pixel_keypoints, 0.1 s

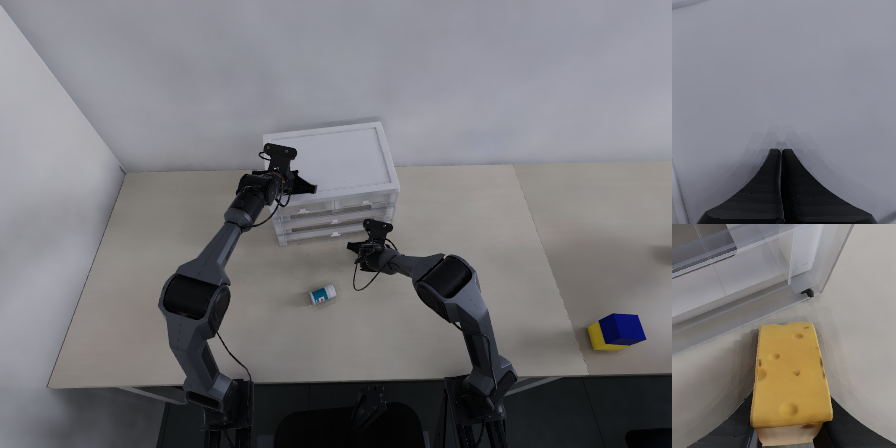R 124 77 1126, 18 -2 98, 96 23 -17, 24. L -111 -118 978, 22 -22 95, 96 25 -16, 0. Camera 1018, -1 -52 -85

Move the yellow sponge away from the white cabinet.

R538544500538536498544539502 L442441505462437505454434505
